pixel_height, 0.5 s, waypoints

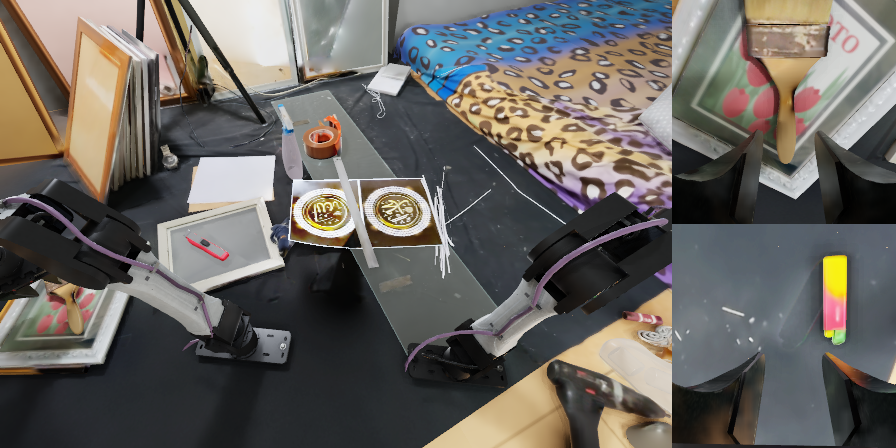R 604 649 366, 48 78 40, 62 2 -78, 46. L -612 598 301, -24 91 33, 79 -2 61, 41. Camera 722, 0 79 61, 100 0 0

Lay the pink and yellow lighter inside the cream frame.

R610271070504501491499 L044284125500500500501
